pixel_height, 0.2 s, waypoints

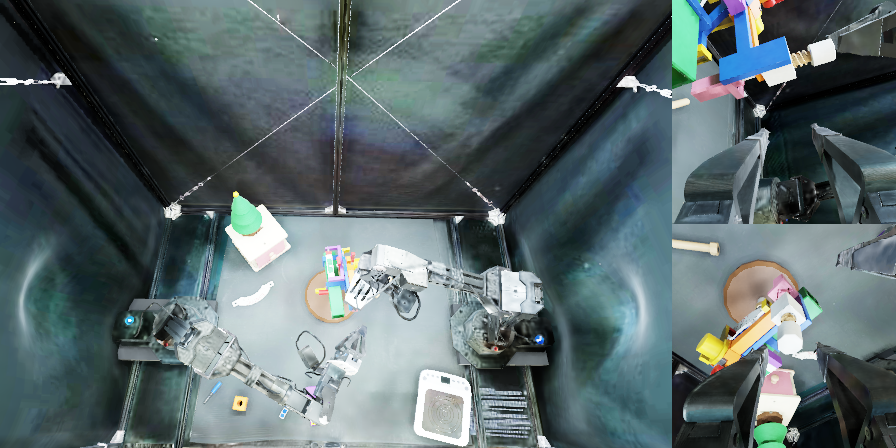R 81 933 265, -9 100 -4, -57 -8 -82, 36. L 84 998 181, 42 5 91, 26 -96 -7, 32. Camera 1256, 2 90 44, 100 -2 0

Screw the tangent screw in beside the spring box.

R360293309501500497500 L360330258500499501501
